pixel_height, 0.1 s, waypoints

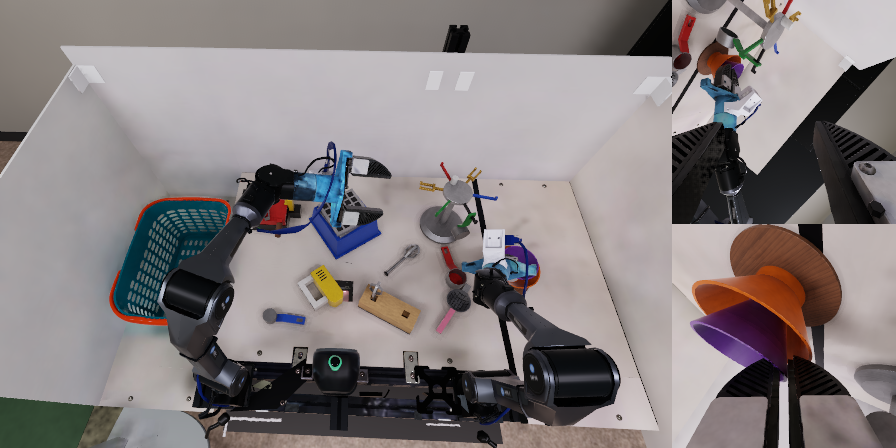R 435 846 387, 50 65 57, -86 45 25, 5. L 95 627 444, 96 27 11, 15 -78 61, 74. Camera 1077, -1 86 50, 100 1 0

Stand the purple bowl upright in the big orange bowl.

R503259232500501500495 L381194450500501500501
